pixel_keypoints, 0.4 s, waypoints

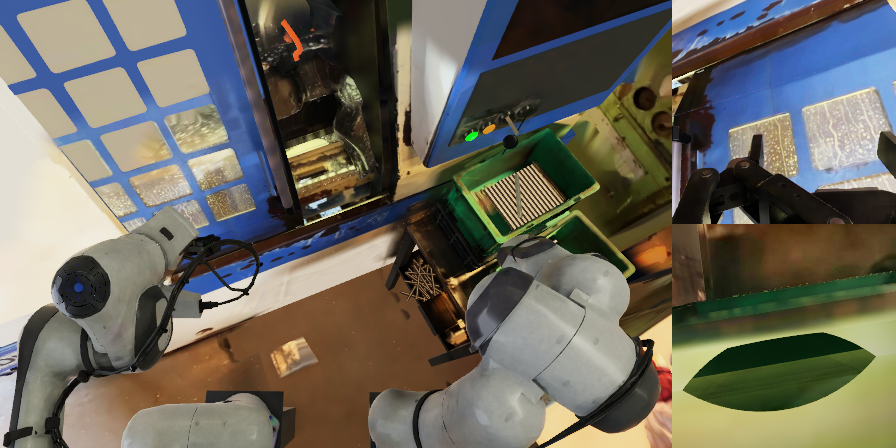R 490 205 1121, -8 34 94, -43 -86 28, 68. L -288 30 804, 2 -12 99, -100 -2 1, 88. Camera 1143, -1 -38 -93

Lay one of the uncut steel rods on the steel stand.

R712589474694623476679583476
